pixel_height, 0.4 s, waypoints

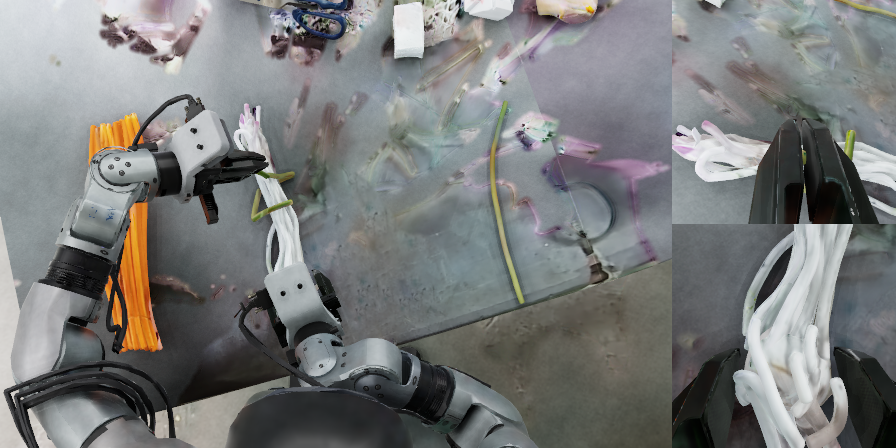R -54 839 60, -26 74 63, 92 0 38, 51. L -96 766 201, 83 51 24, 35 -14 -93, 3. Camera 853, 0 99 16, 100 0 0

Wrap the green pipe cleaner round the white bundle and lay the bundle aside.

R298287010499500498460 L251176056505497512497
